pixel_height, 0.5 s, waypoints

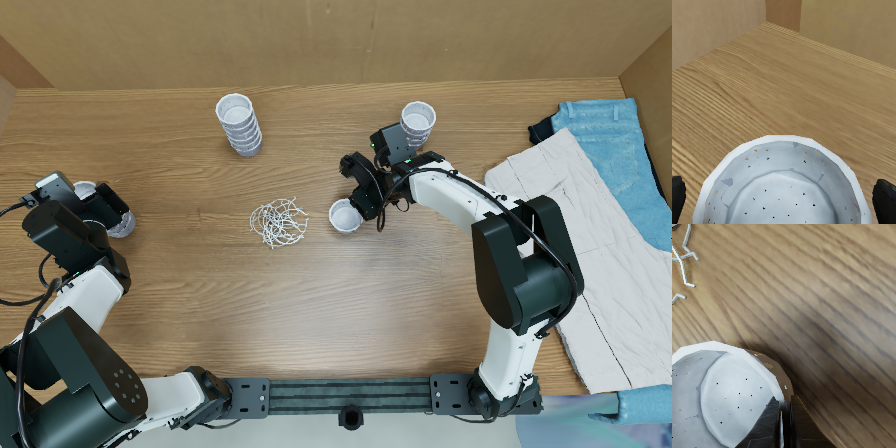R 51 756 318, -46 88 11, 63 24 74, 5. L -484 651 278, -55 40 73, 80 0 60, 90. Camera 801, 1 94 33, 100 -1 0

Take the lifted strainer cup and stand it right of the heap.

R356204038498500499495 L080200148501501500501
